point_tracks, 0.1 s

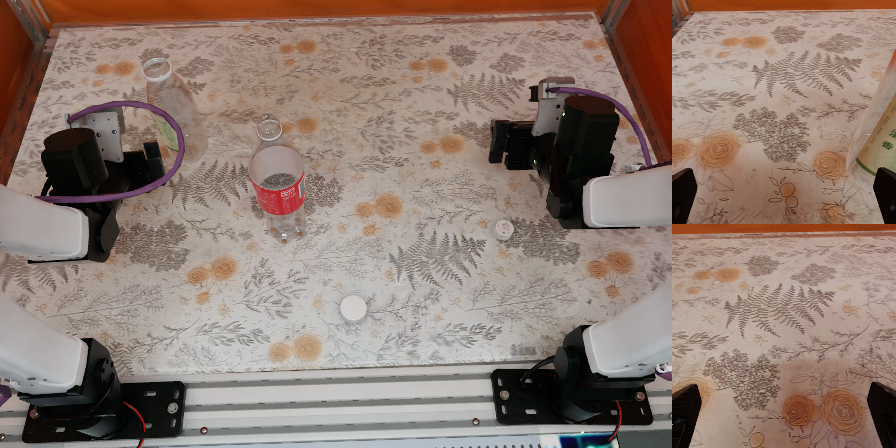R 296 -155 807, -6 -55 83, 100 -4 4, 91. L -332 -118 803, -10 -57 82, 99 -8 7, 91. Camera 708, -1 -49 -87
0: (554.4, 159.3, 0.707)
1: (488.5, 126.8, 0.805)
2: (557.5, 124.7, 0.810)
10: (104.3, 187.6, 0.705)
11: (160.7, 146.3, 0.807)
12: (88.5, 151.3, 0.799)

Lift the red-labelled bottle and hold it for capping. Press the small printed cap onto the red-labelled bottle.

0: (556.0, 161.1, 0.704)
1: (497.0, 129.4, 0.803)
2: (549.6, 126.7, 0.807)
10: (105.3, 188.1, 0.700)
11: (161.9, 146.5, 0.802)
12: (89.3, 151.5, 0.794)
